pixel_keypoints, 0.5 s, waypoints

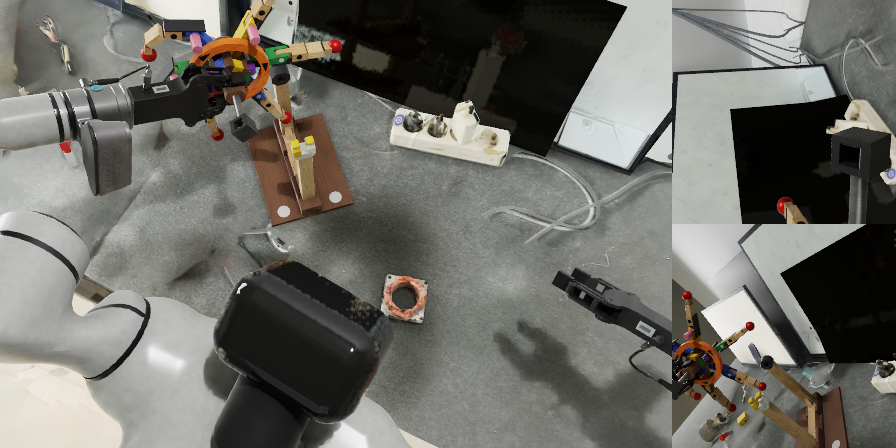R 291 70 754, -65 -46 60, 68 -2 73, 43. L -136 -177 810, 83 -27 49, -29 55 78, 26. Camera 1013, 0 -38 -93

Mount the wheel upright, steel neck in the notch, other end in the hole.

R832669500725588498748582502 L356369586431342568435329594
